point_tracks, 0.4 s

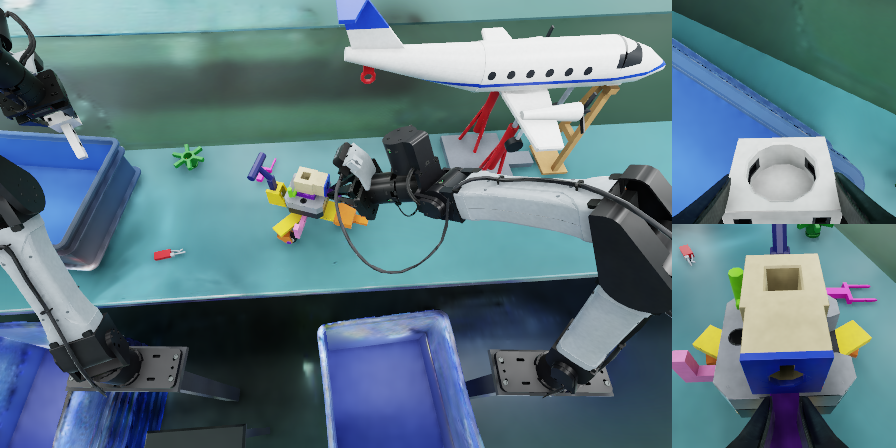R -1 -63 700, -83 2 56, 30 -83 47, 13. L -574 -222 721, -15 20 97, 87 -43 22, 48. Camera 714, -1 -49 -87
0: (390.0, 187.7, 0.633)
1: (332.8, 199.2, 0.692)
2: (337.8, 186.1, 0.708)
10: (15.7, 81.8, 0.605)
11: (75.8, 110.6, 0.729)
12: (41.4, 122.6, 0.714)

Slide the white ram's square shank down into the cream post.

0: (390.0, 187.7, 0.633)
1: (333.8, 196.5, 0.695)
2: (336.8, 188.7, 0.705)
10: (34.0, 65.9, 0.580)
11: (88.5, 94.0, 0.703)
12: (58.1, 100.9, 0.691)
